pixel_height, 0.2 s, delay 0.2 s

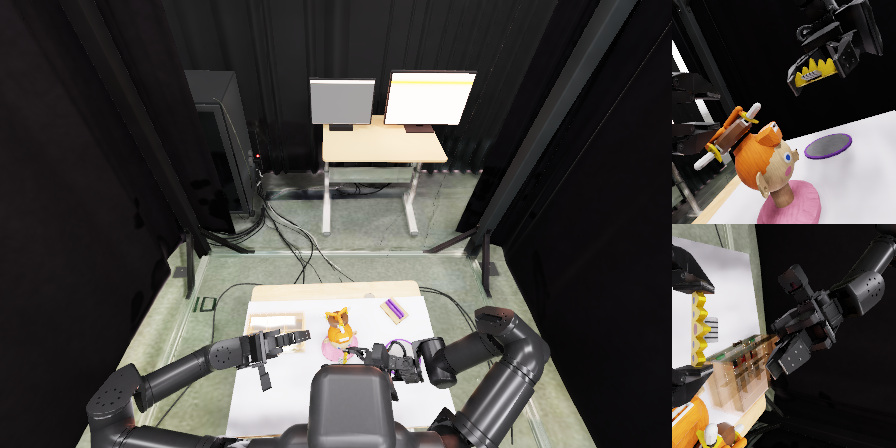R 44 998 315, -91 35 22, 23 0 97, 63. L -80 984 400, 94 15 30, -25 91 33, 22. Camera 1211, 2 73 68, 100 -2 0

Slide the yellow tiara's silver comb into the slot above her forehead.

R343363213500500500492 L304334223507491497501
